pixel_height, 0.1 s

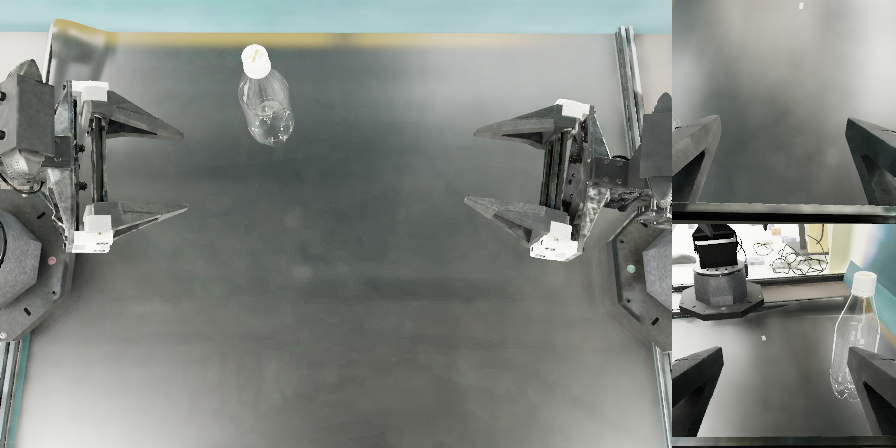R 142 564 217, -98 1 18, 18 -1 98, 67. L -160 552 209, 90 43 12, 11 5 -99, 68. Camera 823, -1 96 27, 100 1 0

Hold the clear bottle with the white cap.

R460154249500504502500 L183147279500494510500
